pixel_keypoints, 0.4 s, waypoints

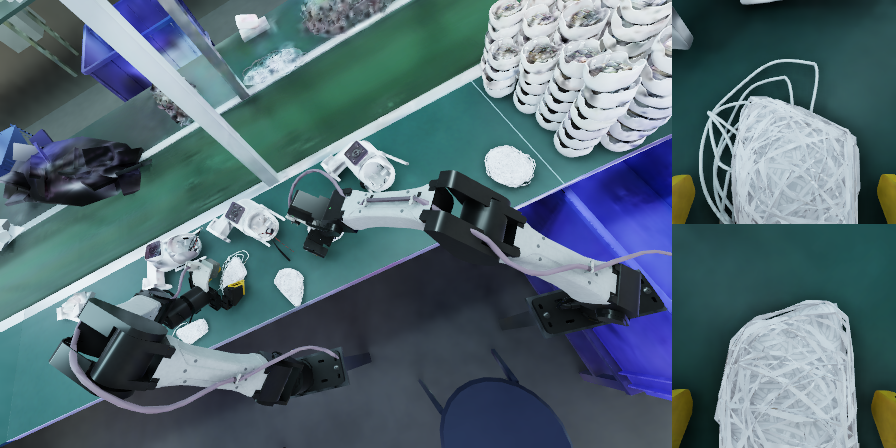R -37 16 801, -19 16 97, 40 -89 22, 93. L -309 151 830, 50 -40 77, 86 33 -39, 93. Camera 719, -29 -36 -89

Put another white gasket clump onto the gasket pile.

R495500507478539505497481507 L361616511412591503383567512
